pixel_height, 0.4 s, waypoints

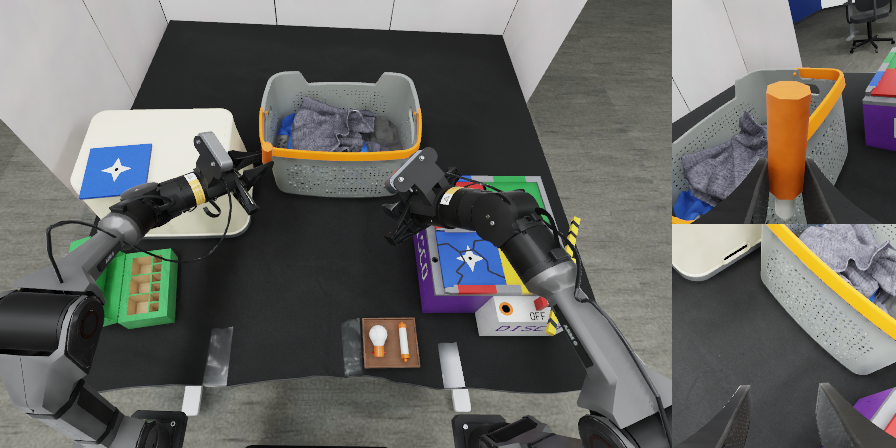R 116 558 367, -46 70 55, 67 -13 73, 35. L -123 582 469, 78 17 60, 55 26 -79, 17. Camera 857, 2 87 50, 100 -2 0

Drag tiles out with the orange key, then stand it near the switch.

R351206287504476501501 L320200237501532508485
